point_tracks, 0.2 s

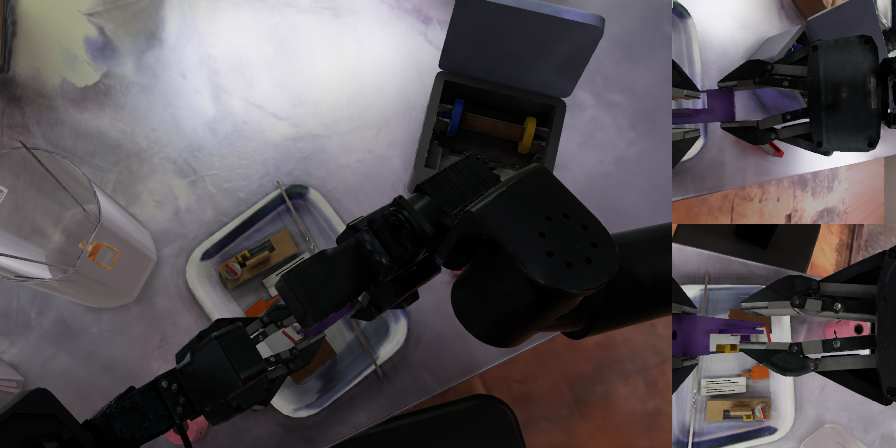R 18 67 828, -31 39 87, -55 -82 17, 30. L -35 105 809, 70 -31 65, 50 85 -13, 22. Camera 1006, 0 -19 -98
0: (398.6, 246.5, 0.724)
1: (367.2, 311.0, 0.824)
2: (339.8, 269.5, 0.832)
10: (202.5, 384.2, 0.732)
11: (311.0, 349.6, 0.806)
12: (289.7, 312.3, 0.812)

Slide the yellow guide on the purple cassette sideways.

0: (399.0, 246.7, 0.724)
1: (359.2, 298.5, 0.827)
2: (348.2, 282.0, 0.830)
10: (206.2, 382.1, 0.731)
11: (318.3, 345.0, 0.800)
12: (293.6, 306.2, 0.808)
